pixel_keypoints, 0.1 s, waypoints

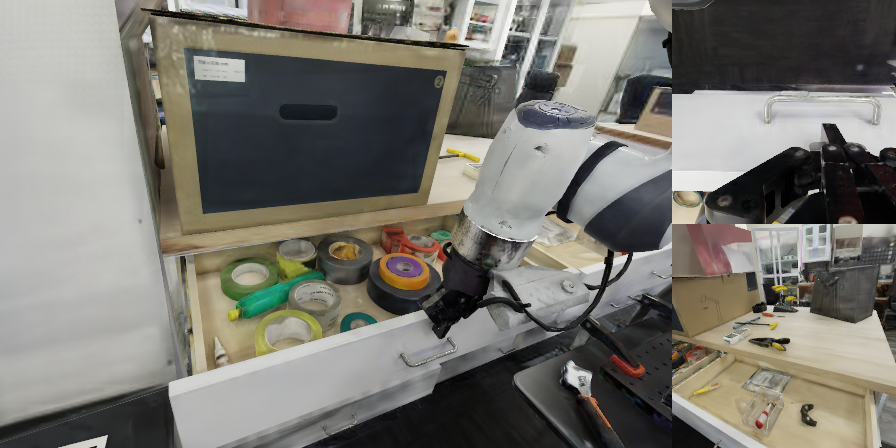R 164 165 511, -14 80 58, -91 13 -40, 0. Camera 313, 9 -87 -48

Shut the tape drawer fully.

R612557550593636542584640543
